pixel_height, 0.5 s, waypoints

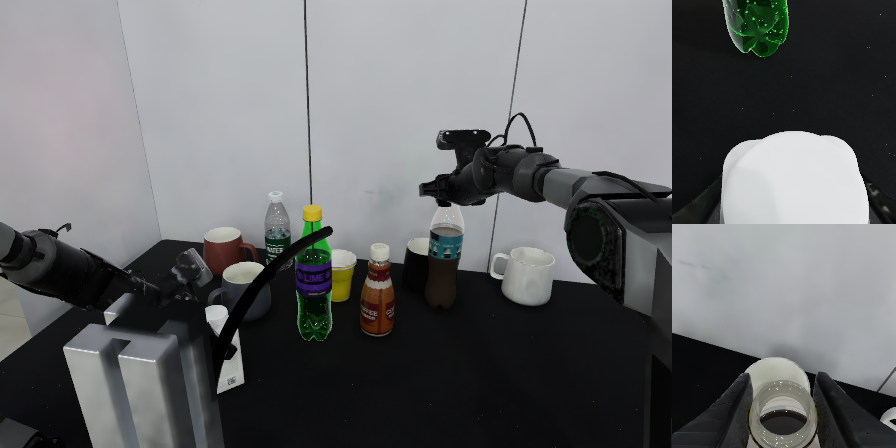R 205 283 768, -8 50 86, 100 -1 10, 31. L -175 437 555, 62 70 35, 50 -1 -87, 53. Camera 512, 0 41 91, 100 0 0

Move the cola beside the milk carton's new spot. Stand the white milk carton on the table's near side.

R452176266499501501469 L216321111500500502459
